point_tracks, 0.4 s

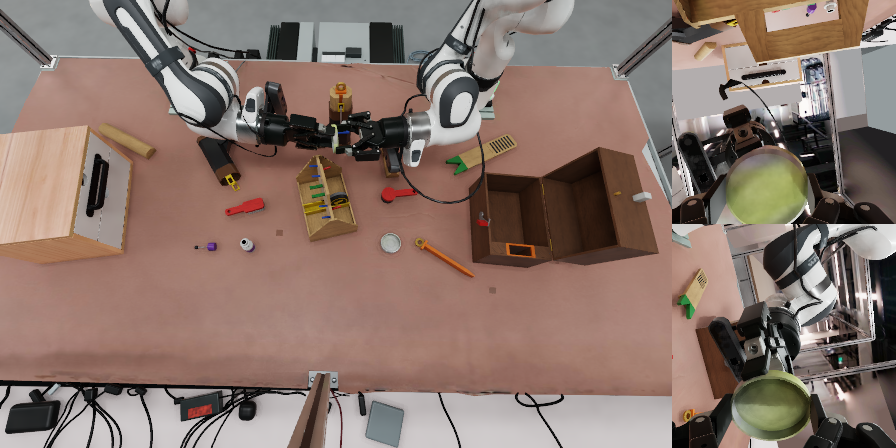R -9 -213 730, 99 14 0, 2 -12 -99, 68. L 0 -210 731, -99 13 -5, 14 88 -45, 67. Camera 936, 0 -32 -95
0: (284.5, 131.3, 0.729)
1: (332.3, 144.9, 0.773)
2: (332.6, 130.2, 0.686)
10: (383.6, 133.8, 0.737)
11: (338.6, 152.9, 0.711)
12: (333.7, 126.3, 0.750)

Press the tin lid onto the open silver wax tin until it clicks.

0: (284.4, 131.4, 0.729)
1: (332.3, 142.5, 0.756)
2: (332.5, 133.4, 0.702)
10: (383.6, 133.8, 0.737)
11: (337.4, 146.5, 0.720)
12: (334.8, 132.2, 0.741)
